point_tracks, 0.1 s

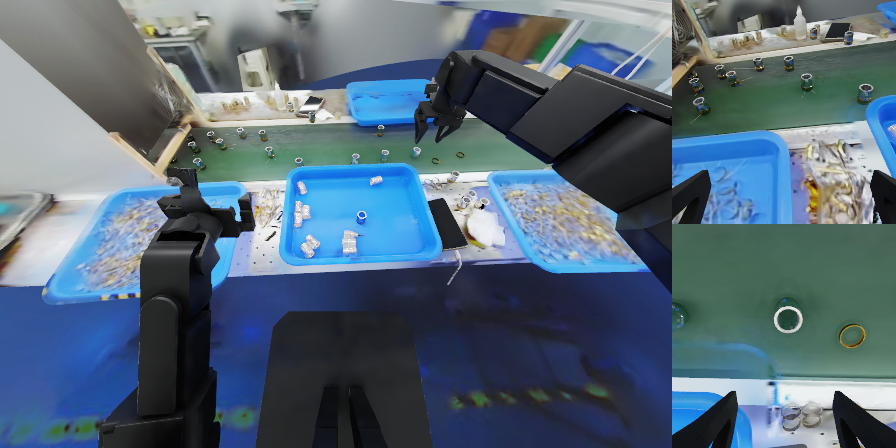R 268 -249 551, 0 49 87, 100 -7 3, 59. L -237 -58 396, -9 -66 75, 99 2 13, 99. Base. Camera 442, 0 -50 -87
0: (449.0, 94.3, 0.446)
1: (414.3, 139.7, 0.549)
2: (440.8, 138.4, 0.552)
10: (196.8, 236.8, 0.306)
11: (253.0, 197.6, 0.404)
12: (192.7, 195.3, 0.388)
base: (0.000, 0.000, 0.000)

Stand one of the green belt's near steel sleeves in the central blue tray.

0: (449.0, 94.3, 0.446)
1: (414.2, 139.7, 0.549)
2: (440.9, 138.3, 0.552)
10: (196.8, 236.7, 0.306)
11: (253.0, 197.5, 0.404)
12: (192.7, 195.2, 0.388)
base: (0.010, 0.002, 0.000)
